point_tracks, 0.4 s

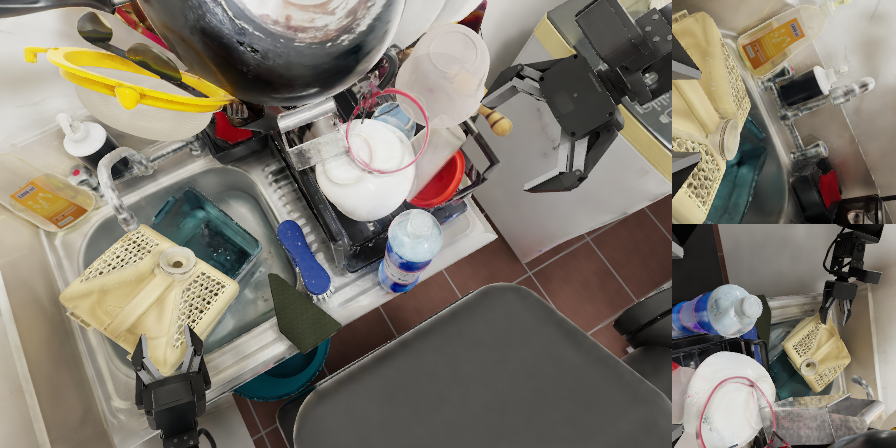R 186 -83 489, -68 43 60, -29 -90 31, 107. L -261 178 646, -37 -71 60, 91 -14 40, 55. Camera 792, 0 -31 -95
0: (604.3, 88.9, 0.418)
1: (518.5, 200.6, 0.470)
2: (473.7, 108.3, 0.509)
10: (178.1, 415.9, 0.574)
11: (191.8, 333.4, 0.661)
12: (140.0, 345.5, 0.631)

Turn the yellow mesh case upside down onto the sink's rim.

0: (594.5, 84.1, 0.412)
1: (514.9, 201.1, 0.463)
2: (463.5, 109.6, 0.502)
10: (209.9, 429.4, 0.602)
11: (197.8, 356.4, 0.689)
12: (153.7, 368.0, 0.632)
